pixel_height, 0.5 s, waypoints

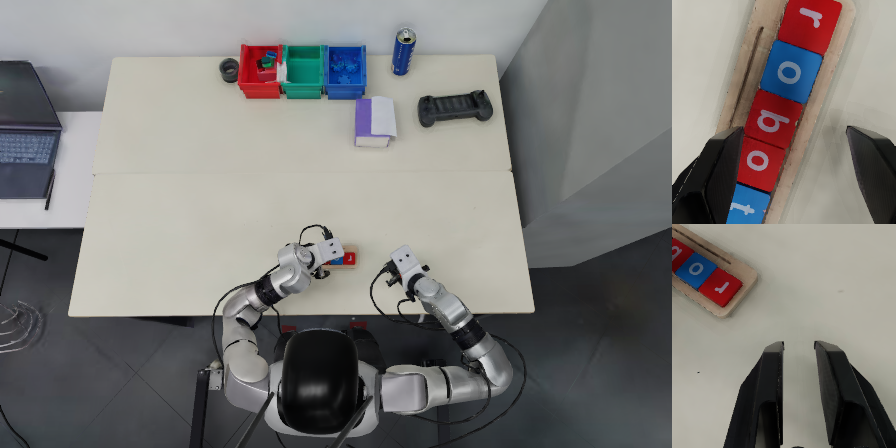R 135 1050 237, -41 69 59, 82 0 57, 18. L -40 1090 248, 39 91 15, 32 2 -95, 59. Camera 1127, -1 95 31, 100 1 0

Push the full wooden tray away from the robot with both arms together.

R357270049498499499482 L304269044518445473441
